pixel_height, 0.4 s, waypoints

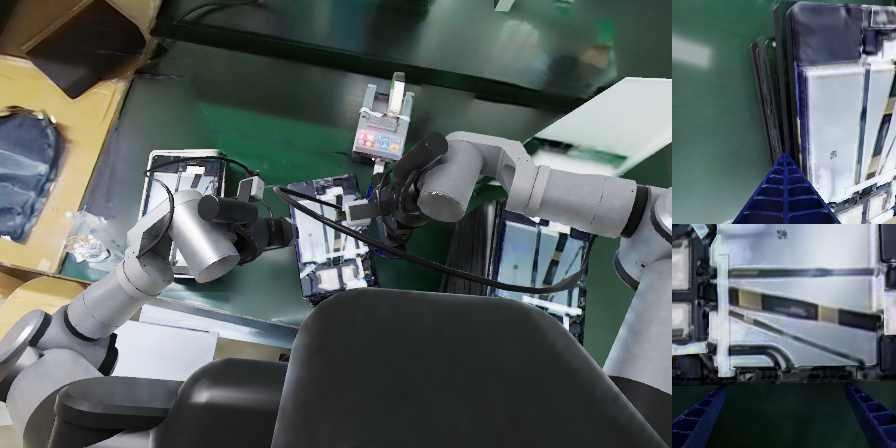R 72 780 188, -40 92 -7, -17 0 99, 103. L -97 783 163, 34 92 21, 92 -37 10, 0. Camera 895, 0 97 24, 100 0 0

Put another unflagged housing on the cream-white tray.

R359225133500499507500 L292235128501502496500
